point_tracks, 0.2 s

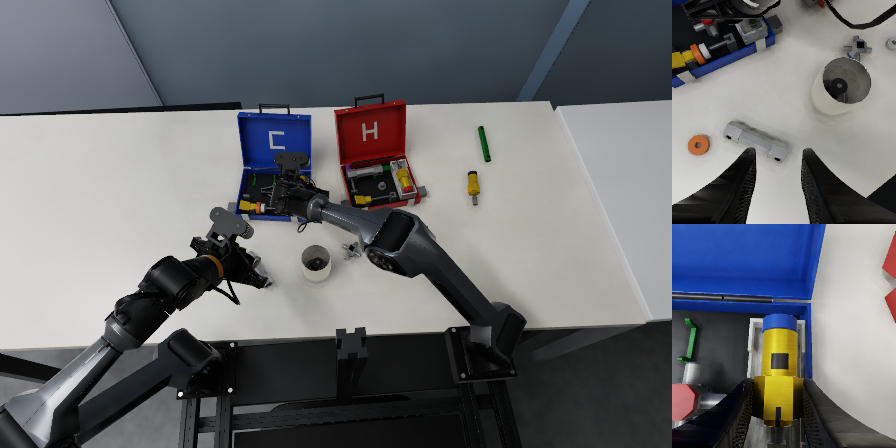R -96 -84 1041, 3 -12 99, 100 5 -2, 33. L -176 67 809, 32 -2 95, 85 45 -28, 30. Camera 922, 0 -47 -88
0: (292.5, 193.8, 0.922)
1: (288.7, 191.0, 1.042)
2: (309.0, 192.0, 1.041)
10: (211.5, 264.3, 0.695)
11: (258.2, 263.5, 0.802)
12: (238.4, 251.6, 0.816)

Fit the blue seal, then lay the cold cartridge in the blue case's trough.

0: (292.5, 193.9, 0.923)
1: (291.0, 191.2, 1.042)
2: (306.8, 191.9, 1.041)
10: (211.5, 264.3, 0.695)
11: (258.1, 263.5, 0.802)
12: (238.4, 251.6, 0.815)
